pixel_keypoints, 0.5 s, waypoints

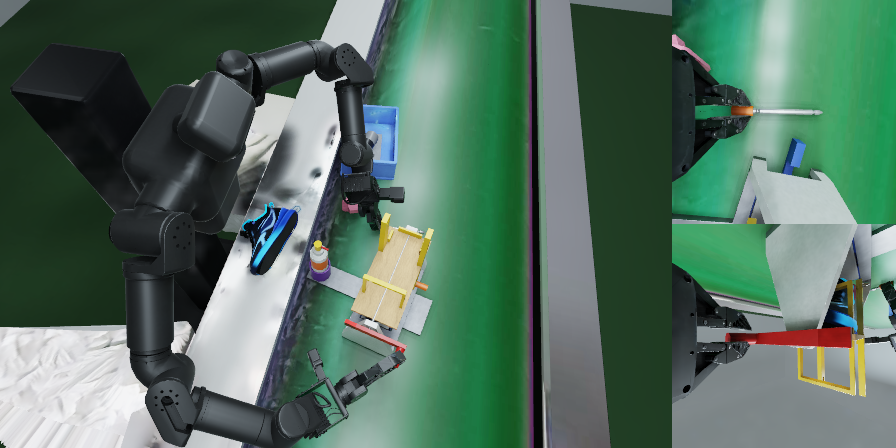R 155 328 996, 86 -44 25, -1 -52 -85, 20. L 147 6 1409, 32 52 79, -15 85 -50, 18. Camera 1197, -1 -52 -86

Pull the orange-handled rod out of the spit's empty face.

R522738500562700491564696509 L534474499541513496543492503
